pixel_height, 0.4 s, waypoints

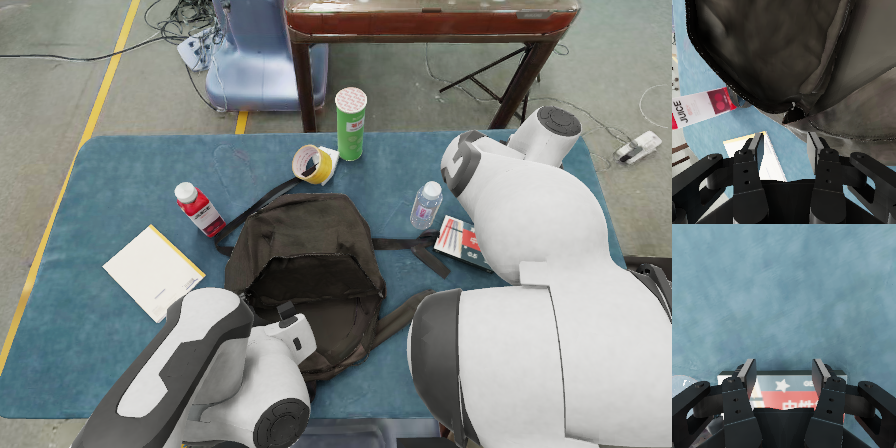R 336 801 373, -1 100 -1, 91 0 -42, 50. L -190 734 126, -36 77 52, 29 63 -72, 40. Camera 861, -2 92 39, 100 2 0

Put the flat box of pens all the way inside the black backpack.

R484210053501499500499 L249314138503501497499
